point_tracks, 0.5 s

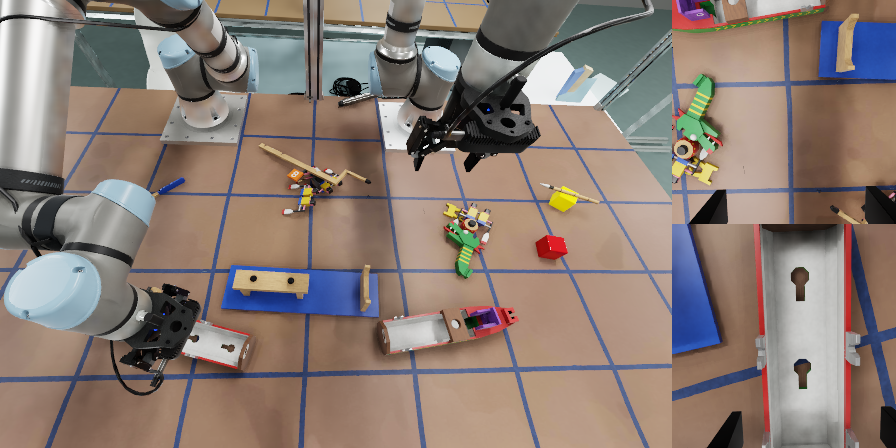R -329 221 577, -6 50 87, -23 84 -50, 88. L 190 -100 512, -4 50 87, -100 -1 -5, 88. Camera 706, 6 -50 -86
0: (145.2, 319.8, 0.473)
1: (188.7, 305.6, 0.604)
2: (161.5, 359.9, 0.551)
10: (470.5, 113.8, 0.408)
11: (410.9, 168.4, 0.510)
12: (469.3, 169.3, 0.515)

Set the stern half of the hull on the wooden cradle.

0: (151.7, 323.2, 0.494)
1: (192.5, 308.7, 0.625)
2: (166.8, 361.4, 0.571)
